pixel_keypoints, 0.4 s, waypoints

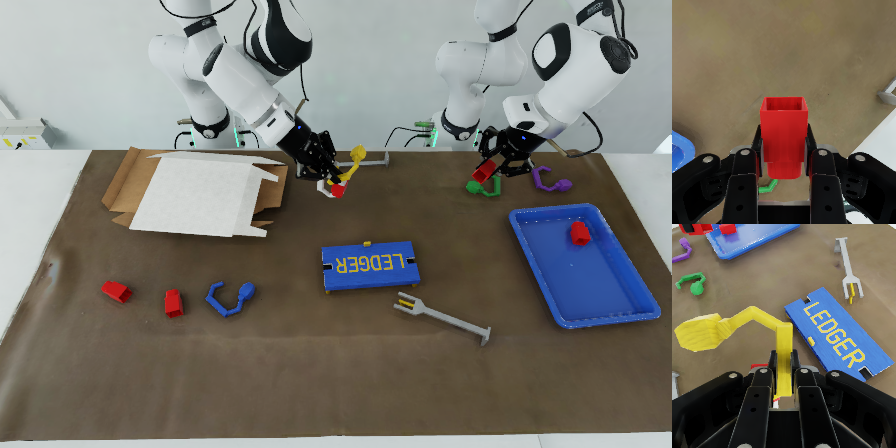R 1 -106 887, 67 57 48, -39 82 -43, 14. L 358 -130 946, -32 45 83, -71 -70 11, 31. Camera 876, 2 -58 -82

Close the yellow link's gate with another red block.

R462376500502425497498434503 L629315483586356471592366481
